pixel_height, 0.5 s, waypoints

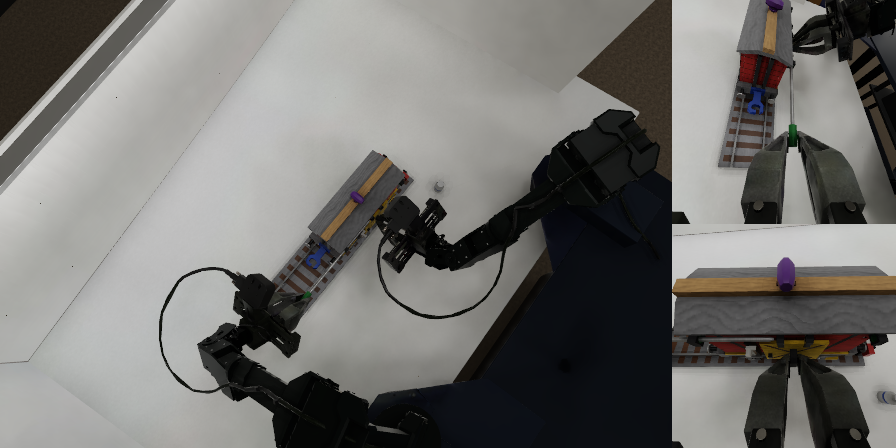R 91 1178 259, -57 67 47, 63 0 77, 7. L -69 1144 101, 66 60 46, 73 -34 -59, 9. Camera 1280, 0 98 21, 100 0 0

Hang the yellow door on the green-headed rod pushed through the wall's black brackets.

R383222101500500500493 L304298136500500500491
